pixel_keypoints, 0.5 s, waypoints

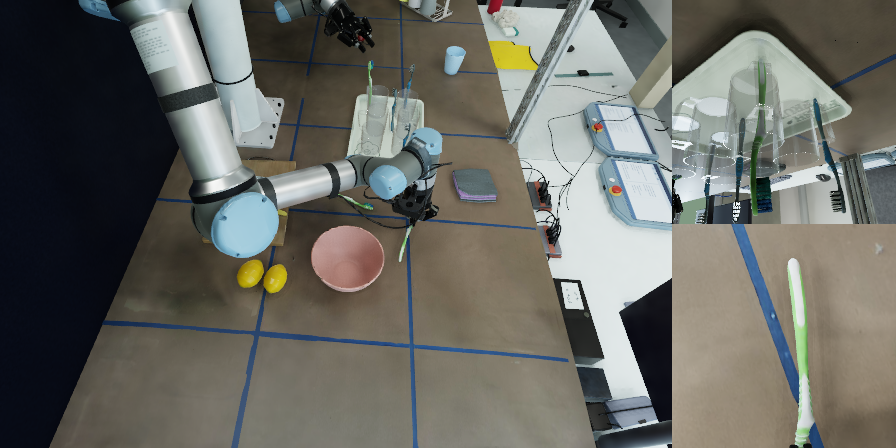R 230 -7 1152, 6 60 80, -91 -30 30, 6. L 111 -631 1377, 63 77 4, 72 -61 34, 42. Camera 985, 1 -57 -82

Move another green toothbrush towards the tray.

R577463519576502519570499516 L510196500536231499526241501
